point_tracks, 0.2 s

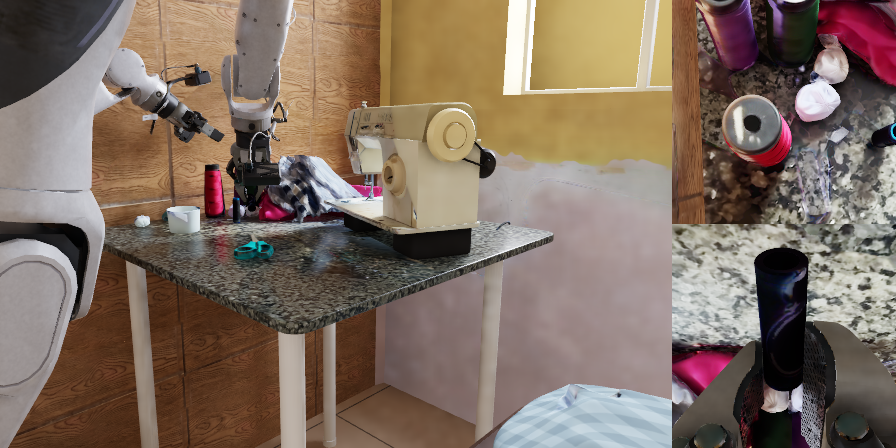R -175 -55 1090, -7 89 45, -98 3 -21, 15. L -297 -202 1250, 61 47 64, 65 17 -74, 121. Camera 250, 0 -98 -20
0: (250.6, 140.7, 1.036)
1: (259.1, 197.0, 1.094)
2: (242.0, 197.2, 1.086)
10: (167.9, 106.6, 1.174)
11: (224.1, 139.5, 1.198)
12: (195.7, 136.6, 1.302)

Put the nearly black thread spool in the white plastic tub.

0: (236.9, 138.6, 1.033)
1: (237.7, 192.3, 1.099)
2: (228.1, 192.8, 1.091)
